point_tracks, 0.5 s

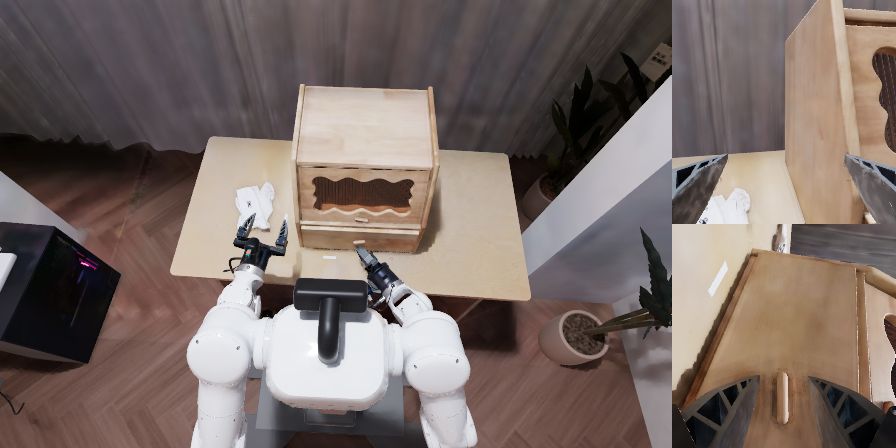R 78 84 1242, -59 -64 49, -20 -47 -86, 36. L -193 -7 1133, 23 -84 49, 97 20 -11, 85. Camera 1224, 0 -47 -88
0: (384.8, 276.8, 1.183)
1: (361.6, 253.7, 1.266)
2: (359.0, 246.6, 1.218)
10: (256.4, 258.0, 1.074)
11: (287.1, 225.1, 1.127)
12: (252.7, 217.9, 1.138)

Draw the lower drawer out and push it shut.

0: (384.2, 269.6, 1.195)
1: (360.5, 245.0, 1.263)
2: (359.6, 242.3, 1.246)
10: (256.4, 257.9, 1.074)
11: (287.3, 225.1, 1.127)
12: (252.5, 217.9, 1.138)
